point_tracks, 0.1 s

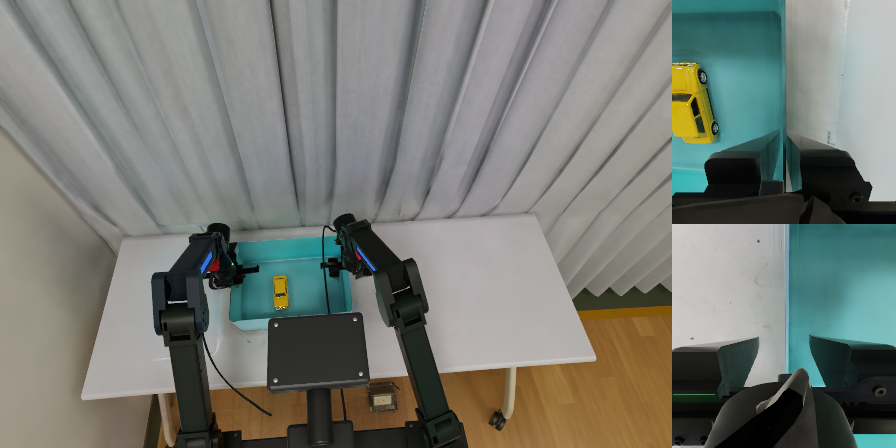R 34 159 1180, -10 58 81, -99 1 -13, 51. L -292 182 1164, 10 55 83, -99 13 3, 3. Camera 1134, 0 -56 -83
0: (353.2, 256.9, 1.083)
1: (359.5, 277.6, 1.185)
2: (335.7, 278.2, 1.175)
10: (222.3, 267.2, 1.065)
11: (232.2, 286.8, 1.164)
12: (239.9, 285.9, 1.164)

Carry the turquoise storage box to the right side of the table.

0: (353.2, 258.4, 1.088)
1: (358.7, 278.6, 1.190)
2: (336.4, 279.2, 1.181)
10: (223.0, 268.3, 1.067)
11: (233.3, 288.2, 1.166)
12: (240.0, 287.4, 1.165)
